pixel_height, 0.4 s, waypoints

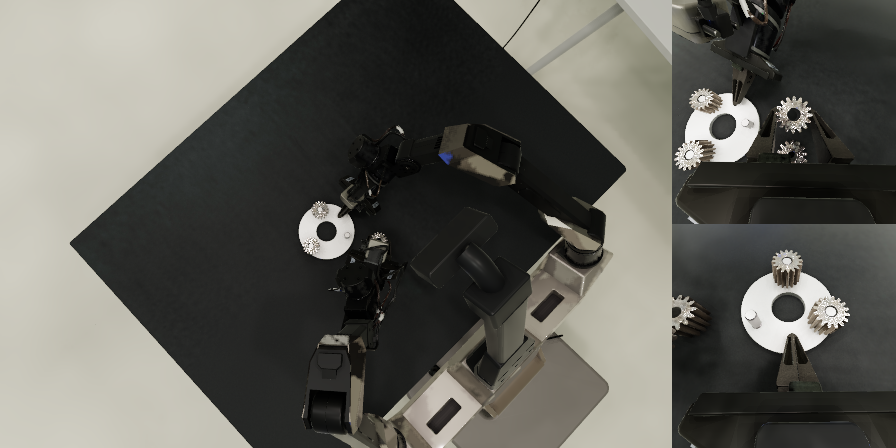R -5 1128 176, -59 56 -57, -70 0 72, 0. L 80 1063 104, 25 54 80, 96 -1 -29, 43. Camera 1145, -2 99 13, 100 2 0

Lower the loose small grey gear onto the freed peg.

R343215014501501497500 L354239078509498498457
